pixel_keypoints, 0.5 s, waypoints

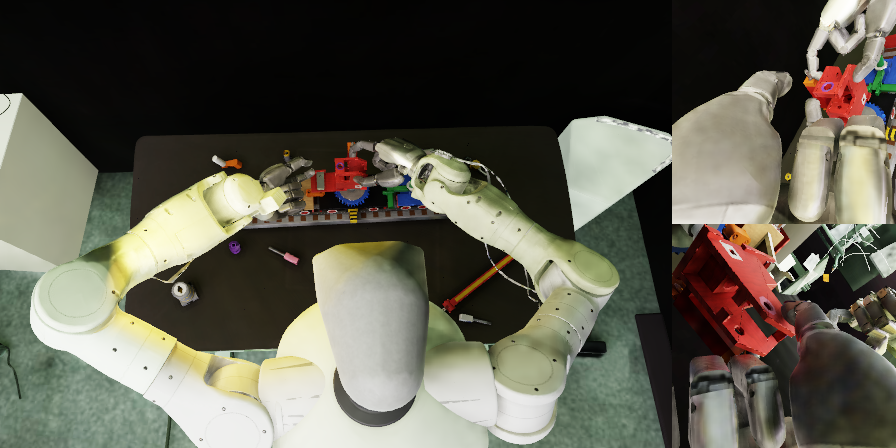R 48 -127 1190, -80 27 53, 14 95 -27, 38, tips -34 -73 201, -31 -119 201, -15 -76 99, 4 -80 92, 22 -87 79. L -56 -120 1096, 83 -53 16, 10 43 90, 26, tips -34 87 194, -32 120 193, -12 79 97, 5 80 91, 24 86 80. Camera 1301, -1 -32 -95

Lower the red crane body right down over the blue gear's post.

R564393504519406503521433505t500501500i500500500m500500500r500500500 L426460500476426503472407497t500500500i500500500m500500500
